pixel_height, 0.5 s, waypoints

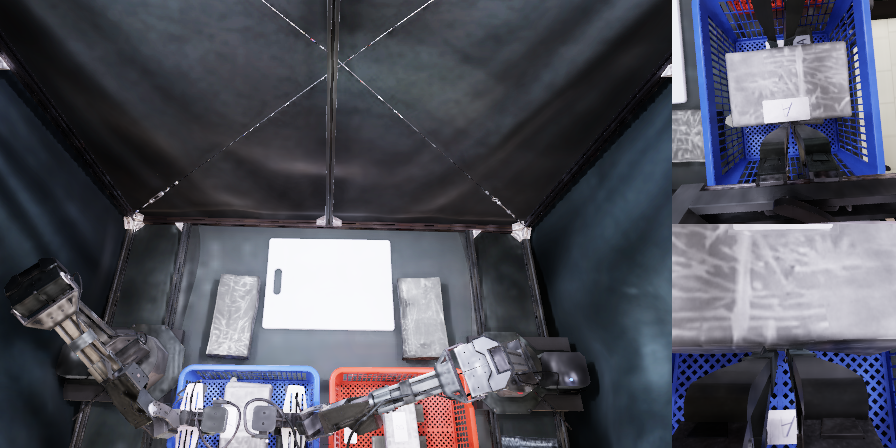R -120 1168 76, -58 81 0, 1 1 100, 0. L -245 1159 73, 48 88 -4, -2 -3 -100, 0. Camera 1255, 2 89 46, 100 -3 0

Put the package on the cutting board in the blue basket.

R277421114501500498500 L210420116505499504501
